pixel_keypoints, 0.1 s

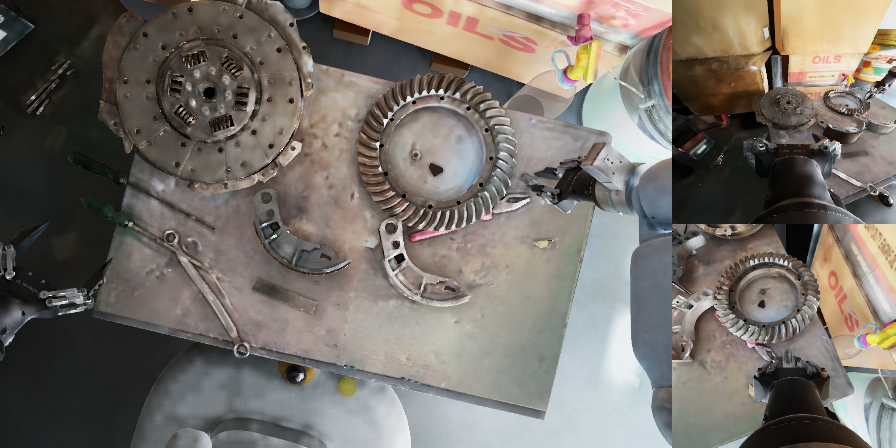R 352 -76 979, -28 -13 95, 55 -83 5, 25. L -362 21 785, 41 -67 62, 87 50 -3, 104. Camera 995, -1 -6 -100

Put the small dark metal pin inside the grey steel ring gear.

R741442509689449508700422508
